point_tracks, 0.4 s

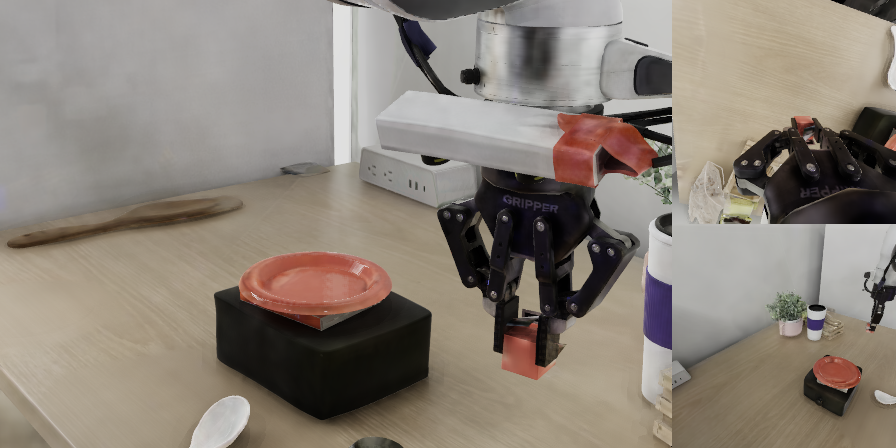R 130 79 668, 0 95 32, -79 -20 58, 28. Camera 426, 0 -95 -32
0: (538.4, 170.7, 0.630)
1: (558.5, 349.3, 0.654)
2: (495.1, 330.6, 0.682)

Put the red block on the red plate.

0: (496.8, 151.2, 0.662)
1: (499.7, 317.3, 0.694)
2: (475.2, 309.9, 0.707)
